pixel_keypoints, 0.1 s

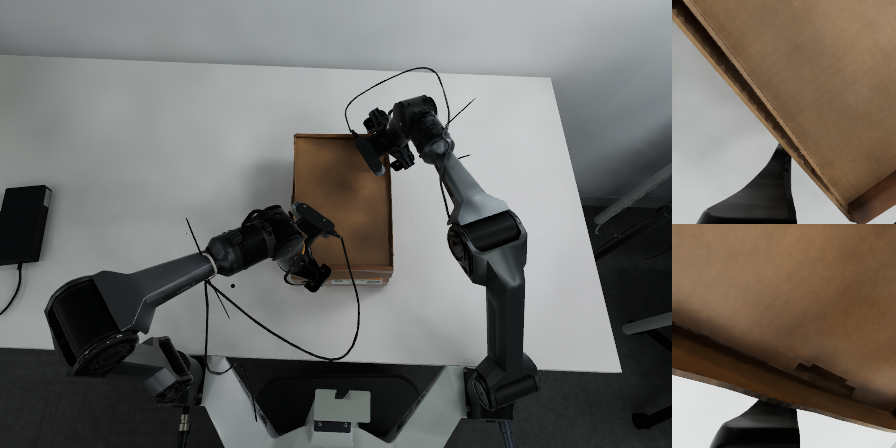R 108 -177 934, -13 7 99, -55 -84 -1, 80. L -70 86 802, 7 34 94, 78 57 -26, 82. Camera 882, 2 -41 -91

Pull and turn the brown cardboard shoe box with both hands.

R557368506553416504532366505 L456539502487586503450542502
